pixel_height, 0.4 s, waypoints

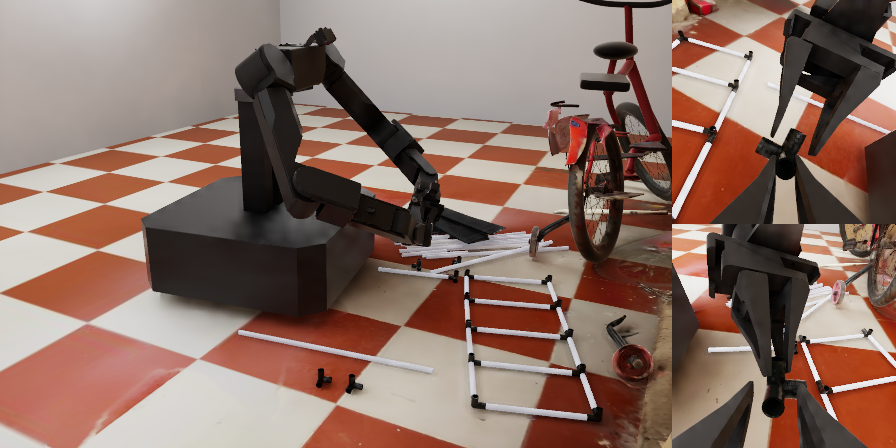R 244 628 1638, 38 35 85, 91 -2 -40, 33. L 256 629 1670, -15 46 -87, -97 -23 5, 14. Base. Camera 878, 0 34 94, 100 0 0

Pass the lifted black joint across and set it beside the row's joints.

R421234250500500500467 L424230249498499500486 B500500500
